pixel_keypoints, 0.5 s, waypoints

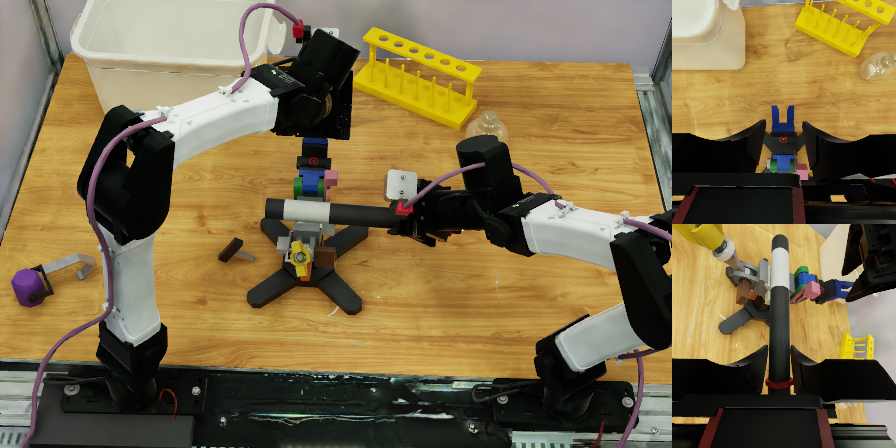R 88 -10 1393, -85 2 53, 8 -98 17, 32. L -30 -155 1445, 6 -17 98, 100 5 -6, 58. Camera 1199, 0 -64 -77

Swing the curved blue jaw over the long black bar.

R632487500558500502559480498 L475359524507353522456350522
